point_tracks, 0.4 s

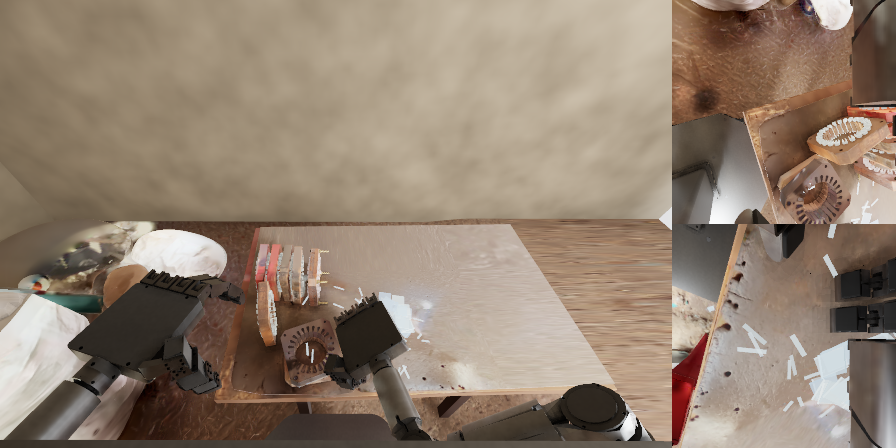R 75 330 704, 35 76 55, -43 65 -62, 52, tips -107 -44 148, -128 -97 148, -106 -116 150, -51 -80 42, -34 -101 43. L -233 227 525, 11 77 63, -41 -54 73, 131, tips -106 20 158, -179 163 137, -155 185 138, -47 84 40, -28 103 41. Base. Camera 757, 1 -72 -70
0: (351.2, 332.8, 0.638)
1: (372.4, 346.6, 0.727)
2: (361.5, 374.6, 0.682)
3: (-0.107, -0.044, 0.148)
4: (-0.128, -0.097, 0.148)
5: (-0.106, -0.116, 0.150)
6: (-0.051, -0.080, 0.042)
7: (-0.034, -0.101, 0.043)
10: (176.2, 311.4, 0.449)
11: (203.6, 317.2, 0.580)
12: (210.3, 390.4, 0.469)
13: (-0.106, 0.020, 0.158)
14: (-0.179, 0.163, 0.137)
15: (-0.155, 0.185, 0.138)
16: (-0.047, 0.084, 0.040)
17: (-0.028, 0.103, 0.041)
base: (0.000, 0.000, 0.000)

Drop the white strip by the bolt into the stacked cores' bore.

0: (351.4, 332.9, 0.641)
1: (372.4, 347.2, 0.728)
2: (361.5, 374.4, 0.684)
4: (-0.127, -0.096, 0.146)
5: (-0.106, -0.117, 0.150)
6: (-0.052, -0.080, 0.042)
10: (176.2, 311.4, 0.449)
11: (203.5, 317.5, 0.580)
12: (210.3, 389.8, 0.470)
15: (-0.155, 0.185, 0.137)
17: (-0.029, 0.104, 0.040)
